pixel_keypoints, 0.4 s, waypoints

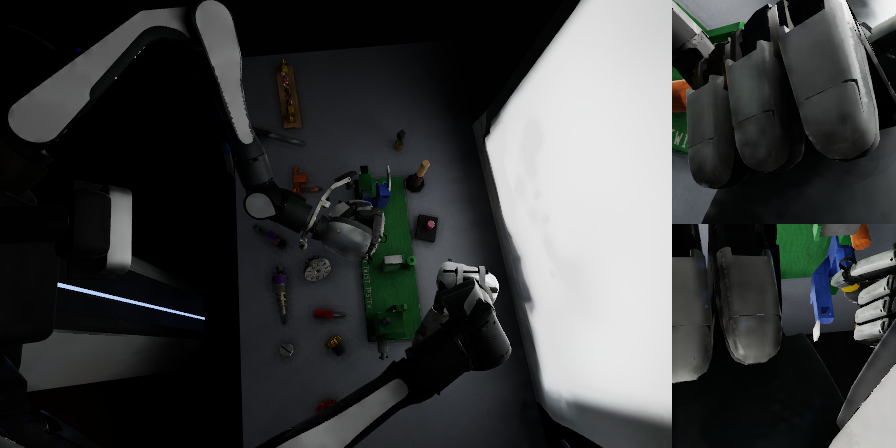R 173 175 691, -54 47 70, -47 52 -71, 90, tips 28 132 69, 31 13 79, 22 72 5, 35 72 -11, 50 70 -24. L 79 -21 816, 36 -7 93, 71 66 -22, 20, tips 37 -94 71, 37 -47 72, 19 -71 12, 34 -70 -2, 41 -78 -26. Camera 866, 0 -29 -96

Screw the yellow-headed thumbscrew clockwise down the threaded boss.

R651613500605615503586683497t500500500i500501500 L514478508540490504535478499t500500500
